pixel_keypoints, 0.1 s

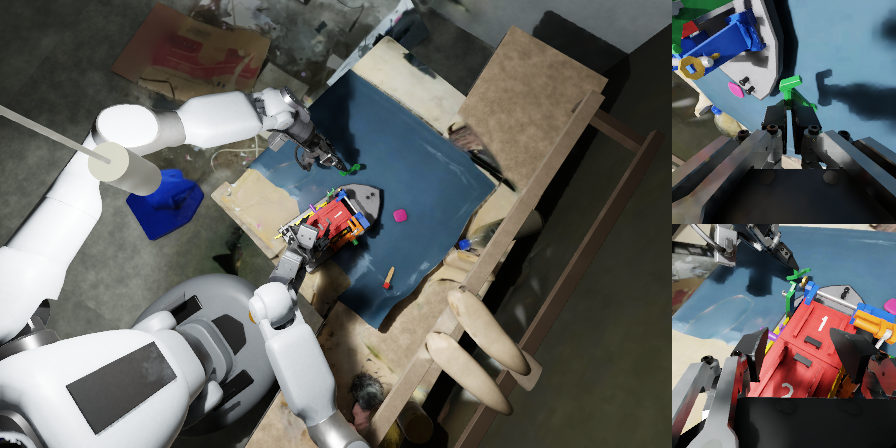R -49 -8 969, 31 -63 72, 92 40 -4, 60. L 28 -170 1066, 62 42 67, -18 -75 64, 8. Camera 1087, 0 -13 -99

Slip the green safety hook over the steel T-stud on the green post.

R468539499469486499498505499 L481384490506416486508421490
